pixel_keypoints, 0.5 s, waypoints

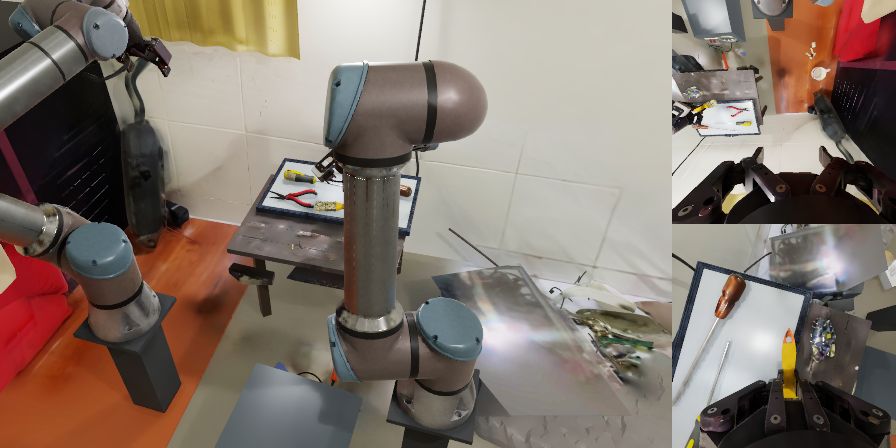R 33 -54 1376, -1 76 65, 1 65 -76, 18. L -426 -350 1193, 14 38 91, -96 -18 22, 87. Camera 938, 0 -76 -65

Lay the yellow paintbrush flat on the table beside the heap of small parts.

R494481443496533441494540451 L289217500294269501337277499
